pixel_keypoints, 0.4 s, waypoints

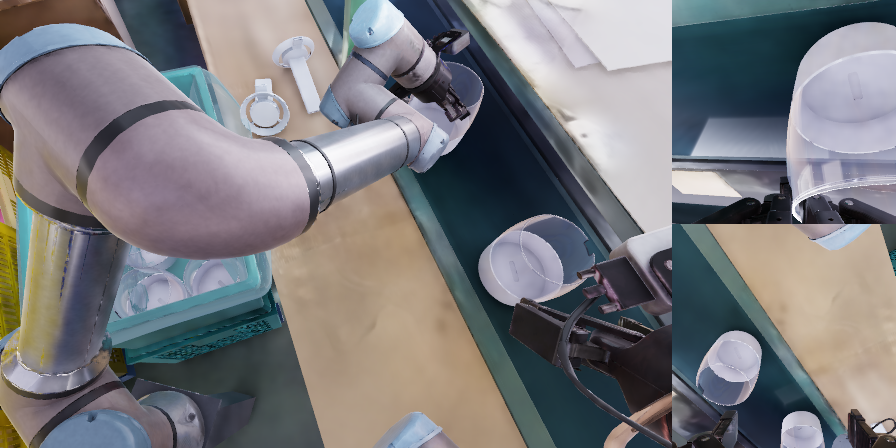R 221 89 332, 6 -6 100, -98 -20 4, 88. L 268 -239 745, 70 22 68, -20 -86 48, 8. Camera 740, 6 -41 -91

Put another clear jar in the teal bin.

R850736500791658500674621500 L540255348582288359586299364
